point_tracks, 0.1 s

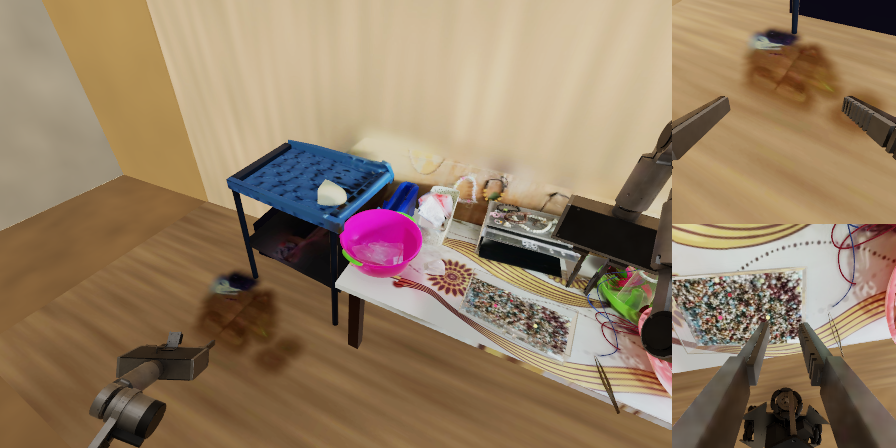R 486 122 640, 2 80 60, 77 38 -52, 25. L -371 310 832, 2 6 100, 100 3 -2, 92. Base. Camera 641, -1 -79 -61
0: (608.9, 238.9, 0.568)
1: (566.3, 280.0, 0.651)
2: (592.3, 290.7, 0.628)
10: (168.5, 359.7, 0.713)
11: (214.7, 343.8, 0.831)
12: (172.0, 342.4, 0.833)
base: (0.000, 0.000, 0.000)

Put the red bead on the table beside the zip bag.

0: (608.9, 238.9, 0.568)
1: (566.5, 280.1, 0.651)
2: (592.3, 290.7, 0.628)
10: (168.4, 359.7, 0.713)
11: (214.6, 343.8, 0.831)
12: (171.9, 342.4, 0.833)
base: (0.009, 0.001, 0.018)
